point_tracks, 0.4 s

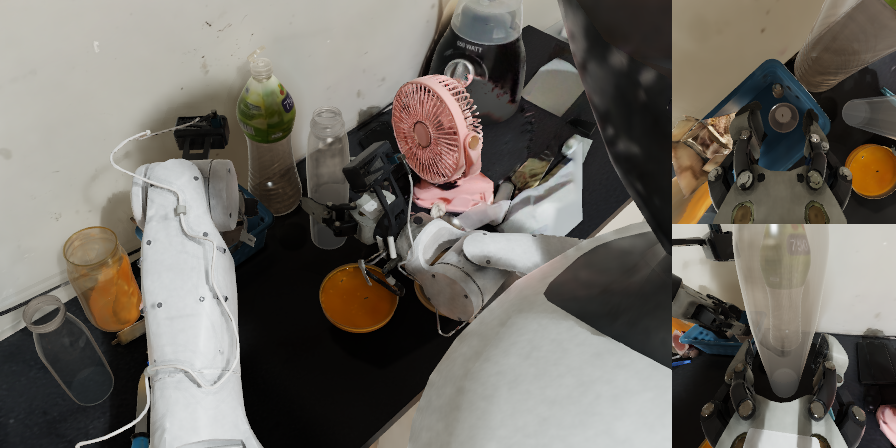R -16 -56 857, -75 -49 44, 66 -56 49, 85. L -159 -20 879, 0 3 100, 100 -5 1, 54. Camera 717, 0 -66 -75
0: (390.9, 226.1, 0.804)
1: (299.7, 204.8, 0.831)
2: (348.8, 166.1, 0.883)
10: (211.4, 205.8, 0.759)
11: (253.0, 209.3, 0.879)
12: (202.9, 212.0, 0.879)

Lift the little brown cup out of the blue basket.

0: (390.9, 226.1, 0.804)
1: (299.4, 205.0, 0.831)
2: (349.0, 165.9, 0.883)
10: (213.0, 215.0, 0.770)
11: (252.6, 217.8, 0.890)
12: (206.3, 220.4, 0.890)
